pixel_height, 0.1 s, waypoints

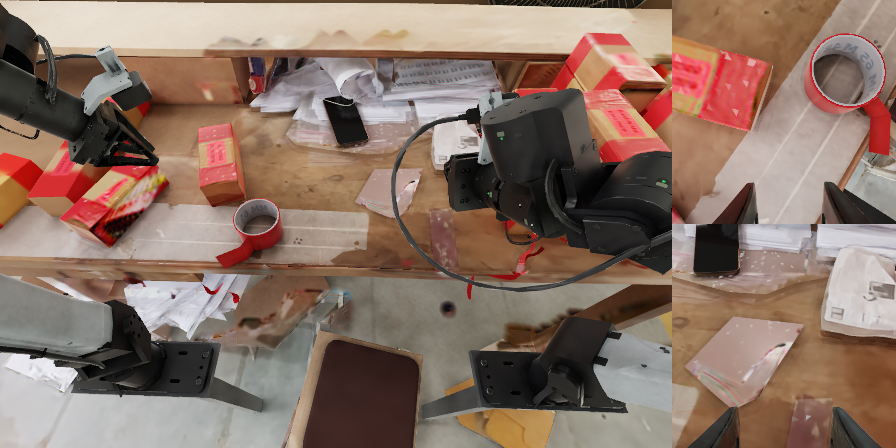R 182 344 329, -9 56 82, 99 -3 13, 40. L -299 342 365, 49 84 25, 52 -5 -85, 30. Camera 553, -1 83 56, 100 1 0

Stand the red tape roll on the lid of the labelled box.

R436173195492507500499 L115144230501483504499
